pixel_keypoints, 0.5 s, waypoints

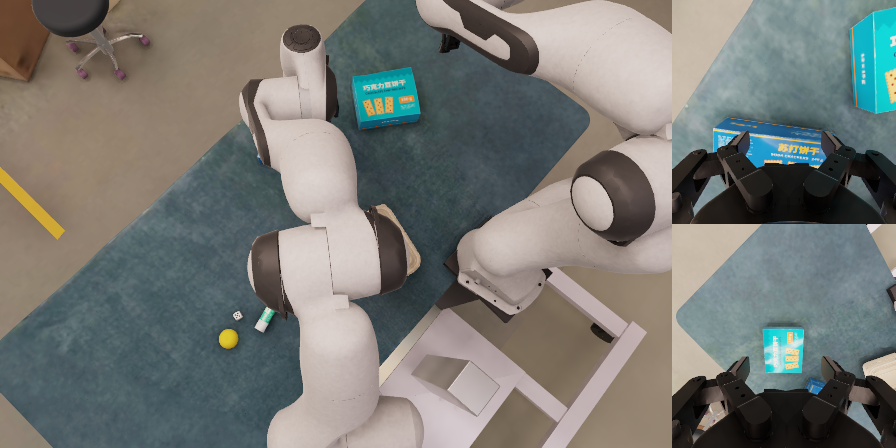R 214 -401 1035, 0 23 97, 17 96 -22, 85. L -68 -258 1223, -2 24 97, 100 7 0, 85. Camera 1233, 0 -23 -97

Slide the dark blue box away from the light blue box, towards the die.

R616153500 L467302502493344500448330504
